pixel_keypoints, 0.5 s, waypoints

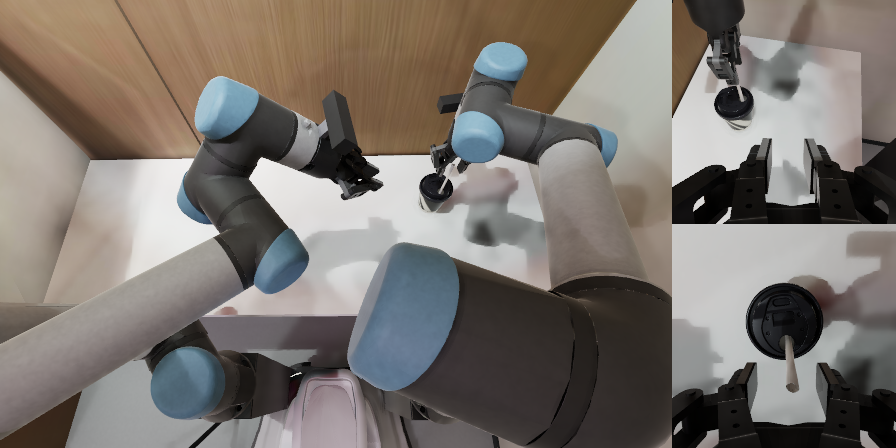R 275 -133 801, 2 45 89, 99 -16 6, 42. L 63 -85 603, 72 20 67, 17 88 -45, 24. Camera 869, -2 -45 -89

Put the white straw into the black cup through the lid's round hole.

R635353467603411471632405472 L485396500537445500532415500
